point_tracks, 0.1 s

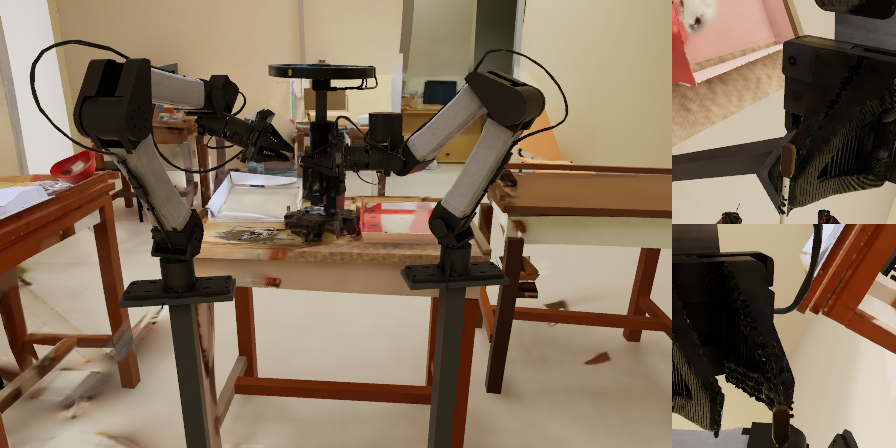R -69 -145 1061, -100 2 6, 5 71 70, 1. L -111 -159 1056, 89 35 30, 46 -64 -61, 25. Camera 413, 0 -95 -31
0: (358.7, 158.3, 1.054)
1: (305.0, 155.9, 1.054)
2: (305.9, 163.3, 1.068)
10: (235.7, 131.2, 1.020)
11: (290.5, 145.6, 1.042)
12: (282.5, 160.4, 1.070)

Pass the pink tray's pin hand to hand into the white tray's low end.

0: (358.7, 157.0, 1.053)
1: (305.0, 153.9, 1.052)
2: (305.7, 161.0, 1.067)
10: (241.0, 126.6, 1.027)
11: (295.2, 140.7, 1.053)
12: (287.7, 154.3, 1.079)
